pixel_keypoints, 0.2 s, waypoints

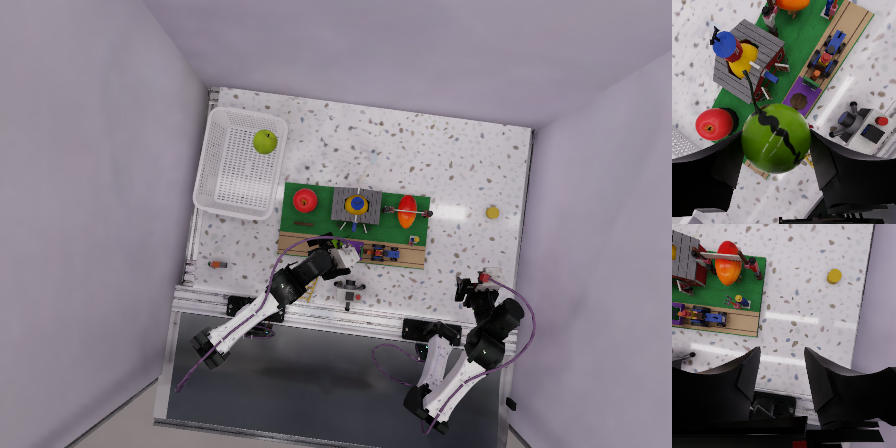R 385 161 1185, -2 -72 69, 100 -2 1, 56. L -12 77 1236, 57 -38 73, 44 89 11, 79. Camera 1429, -1 -4 -100

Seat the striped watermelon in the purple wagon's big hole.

R644638500622584500645583500 L482571527515563516504526517
